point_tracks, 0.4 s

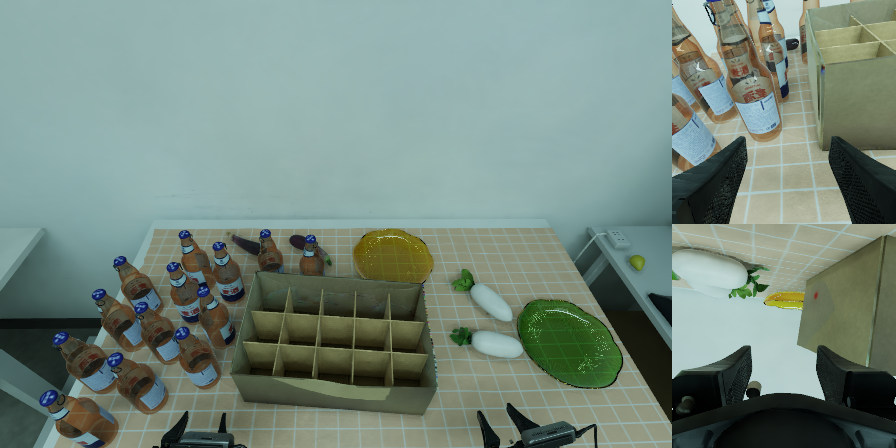R 315 375 705, -16 -44 88, -98 20 -8, 55. L -258 385 706, -6 -40 92, 99 11 11, 65. Camera 905, 1 -71 -71
0: (536.8, 480.7, 0.599)
1: (514.7, 410.6, 0.708)
2: (478.8, 419.8, 0.703)
10: (184.1, 485.4, 0.596)
11: (226.3, 421.5, 0.711)
12: (181.9, 419.3, 0.701)

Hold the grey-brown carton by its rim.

0: (536.2, 463.1, 0.577)
1: (503.4, 408.2, 0.699)
2: (471.6, 417.4, 0.683)
10: (168.0, 475.4, 0.542)
11: (213.7, 410.0, 0.660)
12: (165.8, 412.2, 0.650)
